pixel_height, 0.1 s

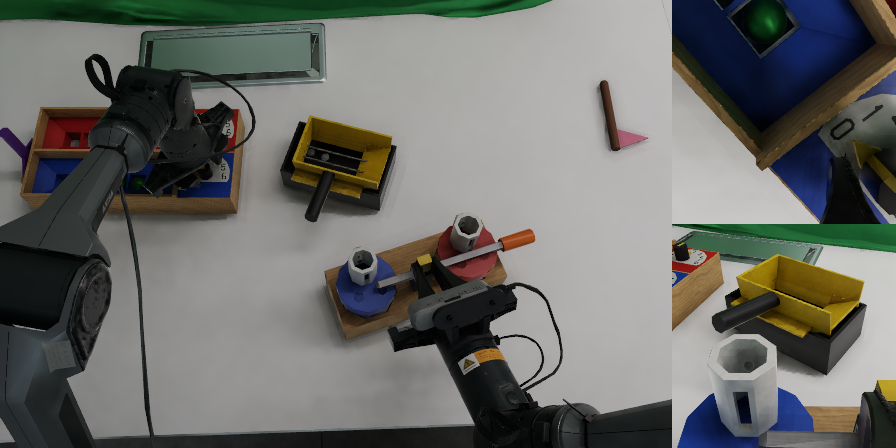R 81 729 250, -31 32 90, 95 0 32, 15. L -211 785 421, 0 99 14, 64 -10 76, 36. Camera 858, -3 92 39, 100 4 0

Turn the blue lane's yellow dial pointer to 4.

R427272124501500499485 L202168072500500500500
